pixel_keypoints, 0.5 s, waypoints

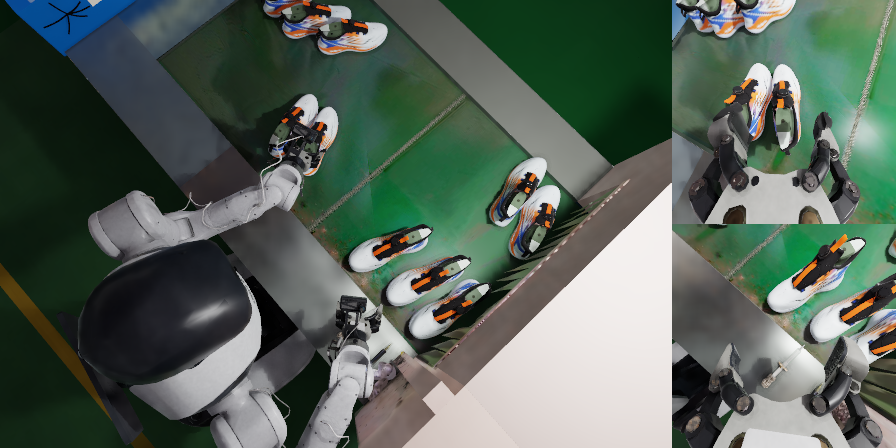R 69 231 1195, 14 -60 79, 99 9 -10, 119. L -82 -252 1292, 31 -67 68, 89 46 5, 89. Camera 1382, 0 -18 -98

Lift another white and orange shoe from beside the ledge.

R520670500499615500549623500 L465407551491386547463365548
